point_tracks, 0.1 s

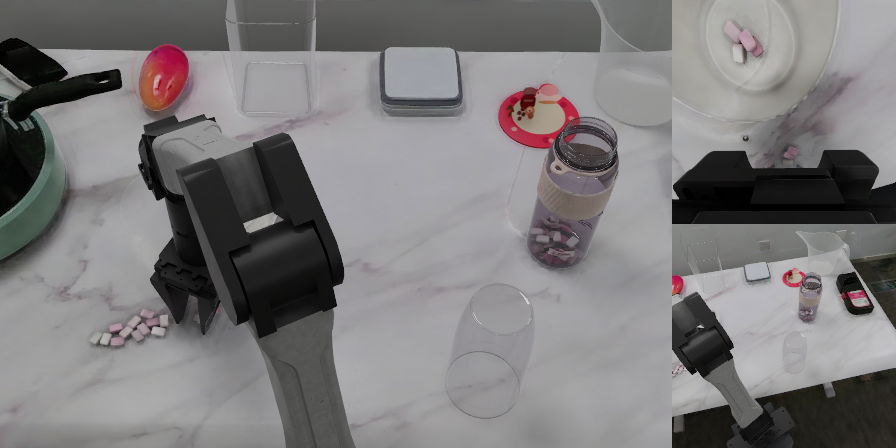R -168 112 1089, 1 63 78, 90 33 -28, 33. Camera 941, 0 -62 -79
0: (177.3, 258.2, 0.995)
1: (172.5, 312.0, 1.096)
2: (211.1, 328.4, 1.081)

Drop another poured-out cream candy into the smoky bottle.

0: (186.2, 254.3, 0.999)
1: (181.2, 308.0, 1.099)
2: (218.6, 324.9, 1.084)
